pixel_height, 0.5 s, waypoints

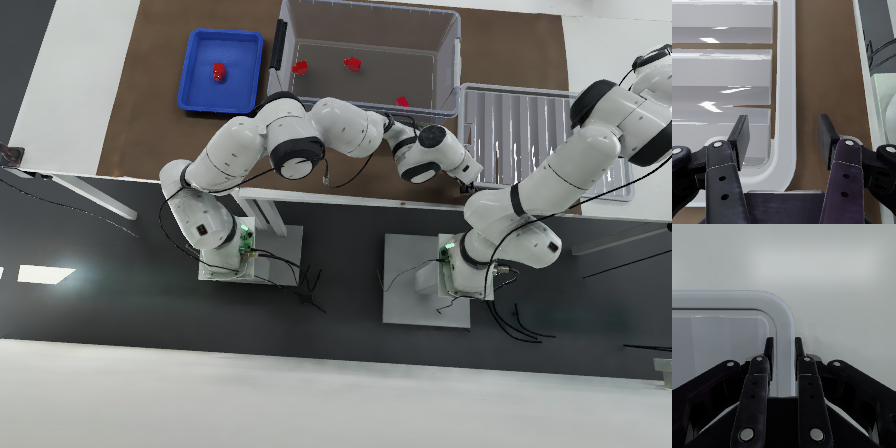R 1017 1159 722, 2 97 26, 99 0 -10, 21. L 462 1156 454, 60 80 -6, -10 0 -100, 55. Camera 1180, 1 97 26, 100 -1 0

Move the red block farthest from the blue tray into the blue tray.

R626110020499500500480 L476175076499500501502
